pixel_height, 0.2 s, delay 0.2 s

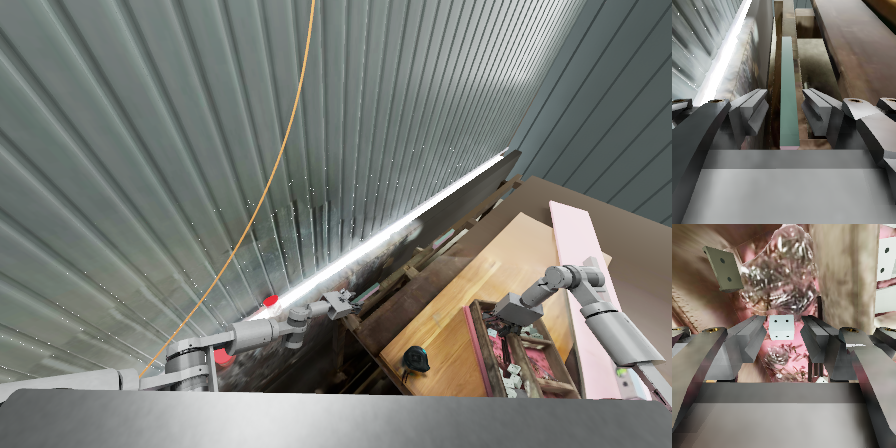R 587 859 342, -1 100 0, 89 1 -46, 40. L 96 905 484, 60 64 48, 63 0 -78, 40. Base. Camera 915, 1 69 72, 100 -1 0

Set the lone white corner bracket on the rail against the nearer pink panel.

R493330054500500500481 L357299010500500500501 B500500500
